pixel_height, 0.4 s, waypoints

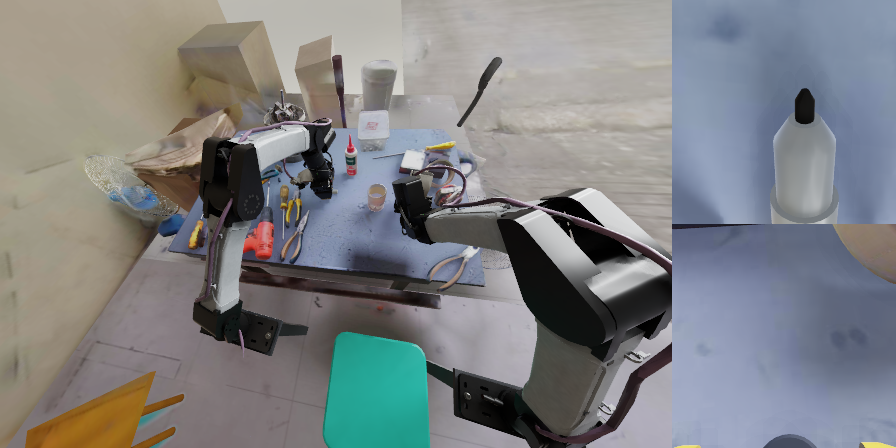R 185 545 383, 27 58 77, 94 0 -33, 43. L -91 555 444, 13 99 -1, 8 0 100, 37. Camera 568, -10 87 48, 99 12 0

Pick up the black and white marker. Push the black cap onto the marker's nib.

R412198022501500500457 L329191013500500500463
